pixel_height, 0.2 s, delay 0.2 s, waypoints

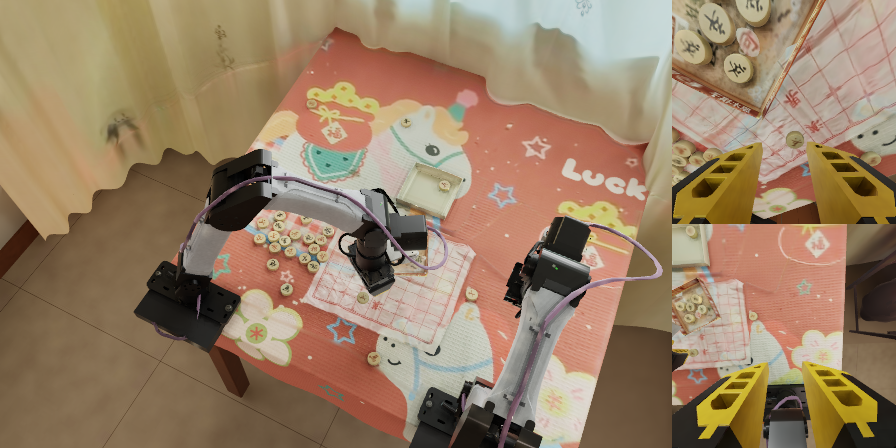R 339 997 453, 15 94 29, 89 0 -45, 34. L 68 1169 579, 2 100 0, 47 -1 -88, 44. Camera 1223, 0 85 52, 100 0 0

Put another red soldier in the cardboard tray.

R531299226500500500501 L368288056500508492501
